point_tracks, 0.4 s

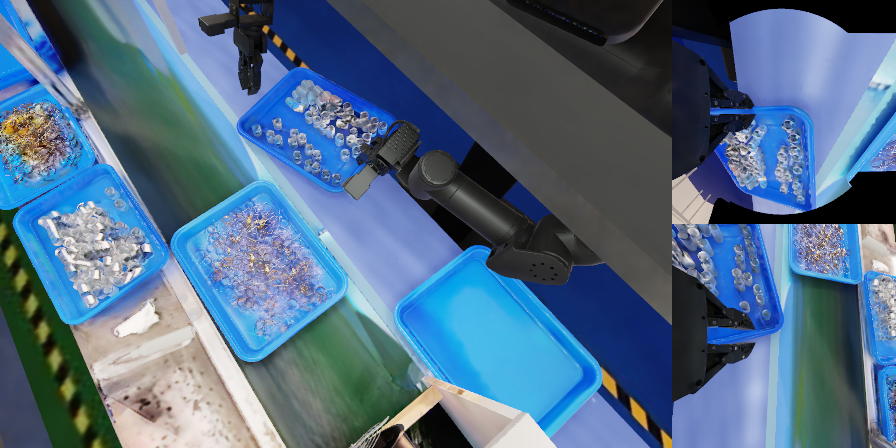R -245 -382 1016, -20 63 75, -63 -67 39, 26. L 77 -163 980, -20 -4 98, -72 -67 -17, 11. Camera 866, 0 -39 -92
0: (248.9, 43.7, 0.926)
1: (252.4, 91.2, 1.007)
2: (243.5, 82.7, 1.025)
10: (378.5, 157.1, 0.862)
11: (360.5, 159.3, 0.977)
12: (368.5, 167.3, 0.982)

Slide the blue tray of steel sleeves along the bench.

0: (253.2, 48.4, 0.918)
1: (257.0, 96.1, 0.998)
2: (247.8, 87.2, 1.018)
10: (379.4, 175.8, 0.840)
11: (362.8, 175.1, 0.956)
12: (370.5, 184.0, 0.961)
